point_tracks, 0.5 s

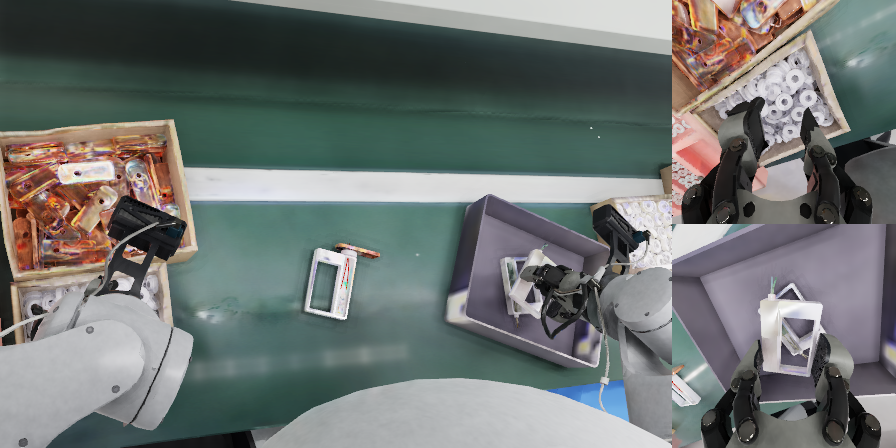R 297 90 974, -30 -7 95, 75 60 28, 58. L -234 99 727, -28 -1 96, 88 40 26, 35. Camera 840, 38 -25 -89
0: (595.2, 300.9, 0.859)
1: (522.6, 270.2, 0.963)
2: (557.9, 301.0, 0.985)
10: (117.8, 333.2, 0.612)
11: (144.9, 324.2, 0.734)
12: (96.4, 305.8, 0.720)

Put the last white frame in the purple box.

0: (583.8, 304.6, 0.880)
1: (509.7, 271.0, 0.981)
2: (551.7, 307.7, 1.007)
10: (131.2, 320.6, 0.588)
11: (158.8, 312.4, 0.710)
12: (107.4, 292.4, 0.696)
